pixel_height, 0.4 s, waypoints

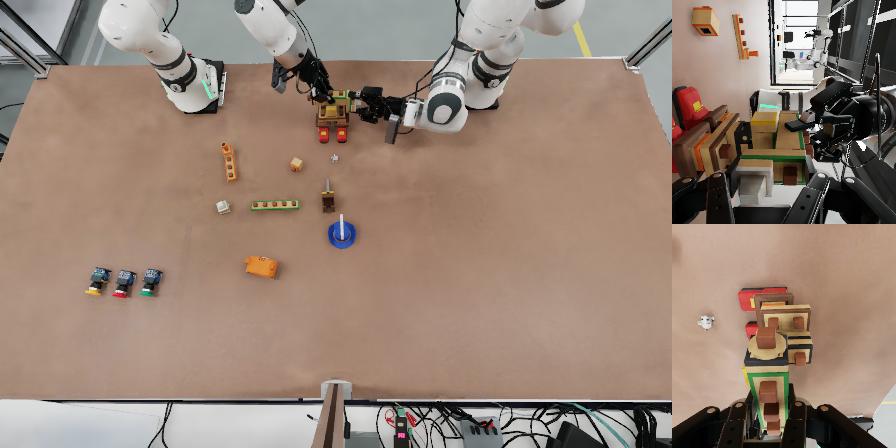R -33 762 695, 51 86 0, 1 -1 100, 32. L 28 785 691, -97 1 24, -2 -100 -1, 64. Camera 928, -2 94 33, 100 2 0

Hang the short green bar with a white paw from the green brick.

R330096165500500500468 L352102143500501501460
